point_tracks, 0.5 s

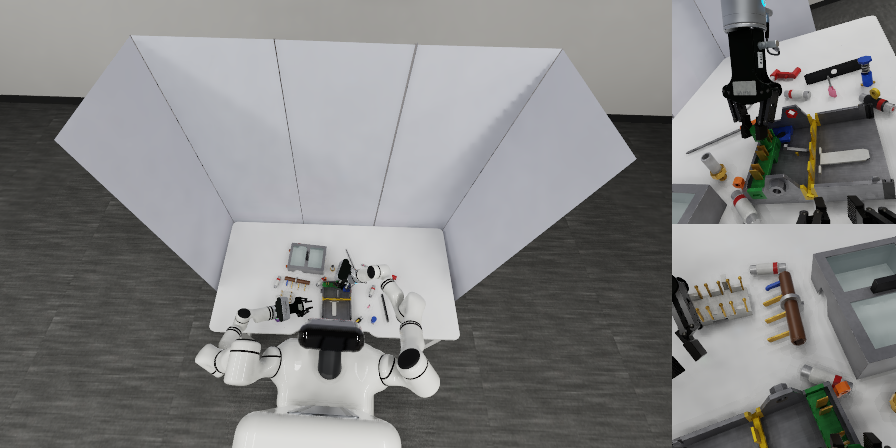R 6 281 1482, -49 28 83, 33 -82 47, 22. L -126 377 1416, 76 0 65, 17 97 -20, 24. Camera 1504, 1 -50 -87
0: (350.3, 278.2, 1.383)
1: (335.9, 285.3, 1.472)
2: (338.7, 277.5, 1.492)
10: (286.8, 309.5, 1.339)
11: (309.8, 309.6, 1.412)
12: (308.3, 300.0, 1.421)

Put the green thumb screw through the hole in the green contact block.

0: (350.5, 278.6, 1.388)
1: (336.2, 285.6, 1.478)
2: (338.9, 278.0, 1.497)
10: (286.8, 309.4, 1.338)
11: (309.8, 309.4, 1.412)
12: (308.4, 300.0, 1.420)
